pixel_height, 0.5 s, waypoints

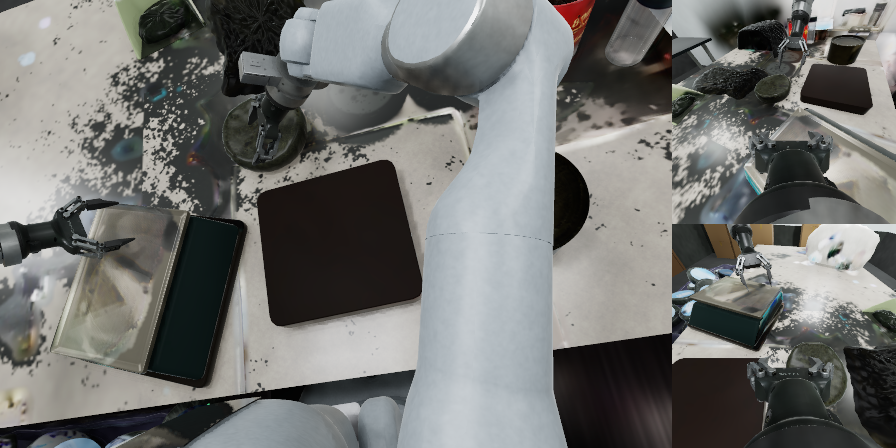R -356 717 425, -67 74 -7, -15 -4 99, 92. L -620 703 277, 55 74 40, 51 8 -85, 91. Camera 867, -23 92 31, 97 24 0

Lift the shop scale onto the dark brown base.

R232165149498490502496 L101258159506493486497
